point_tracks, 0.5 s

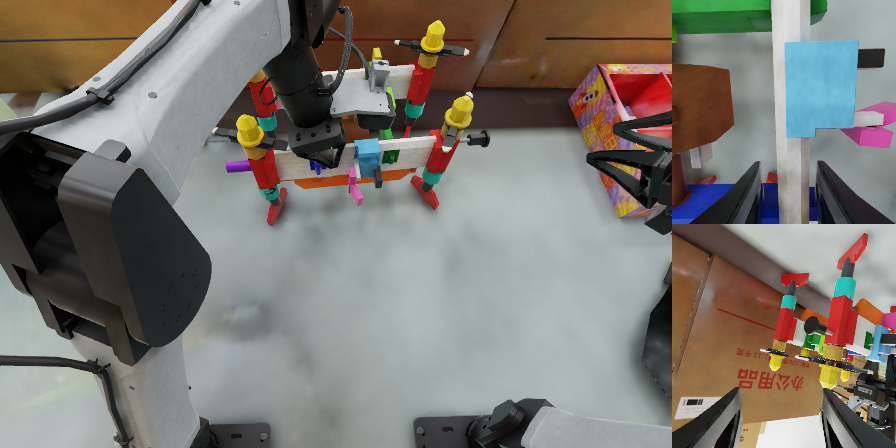R 329 -93 393, -50 -39 77, -71 70 -10, 49. L -8 -108 491, 26 39 88, 11 89 -43, 34. Camera 553, 0 -43 -90
0: (766.5, 173.3, 0.301)
1: (632.4, 126.0, 0.397)
2: (596.0, 165.3, 0.390)
10: (301.8, 90.1, 0.386)
11: (332.5, 166.0, 0.480)
12: (328.9, 136.8, 0.503)

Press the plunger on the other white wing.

0: (766.4, 173.5, 0.301)
1: (632.7, 125.6, 0.397)
2: (595.6, 165.6, 0.390)
10: (306.9, 95.2, 0.390)
11: (335.7, 167.6, 0.486)
12: (332.4, 142.1, 0.506)
